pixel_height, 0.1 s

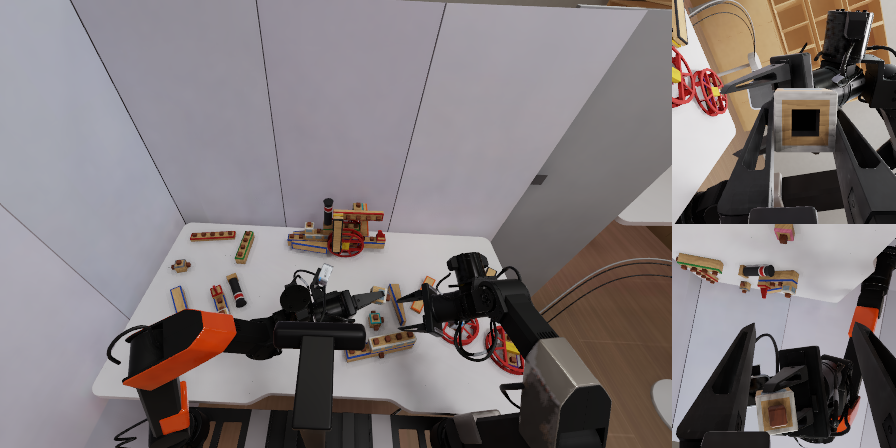R 175 609 300, -74 66 17, -6 18 -98, 59. L 111 548 312, 94 -6 33, 4 -95 -30, 31. Camera 808, 3 72 70, 100 -4 0

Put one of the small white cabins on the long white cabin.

R402309227508504510501 L378296263500500500469
